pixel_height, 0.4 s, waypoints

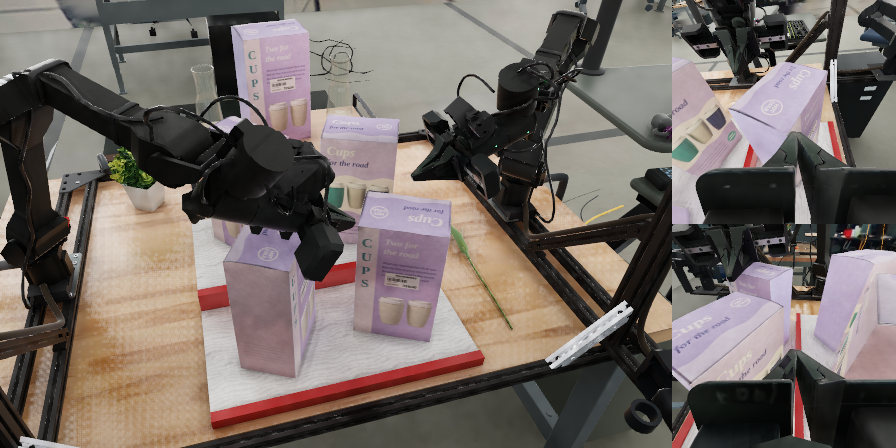R 135 434 676, -87 37 -31, -34 -2 94, 0. L 18 419 535, 81 47 34, 33 11 -94, 0. Camera 671, 1 62 79, 100 -1 0

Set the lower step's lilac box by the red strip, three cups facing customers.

R419179238500498498500 L361229247501501504500
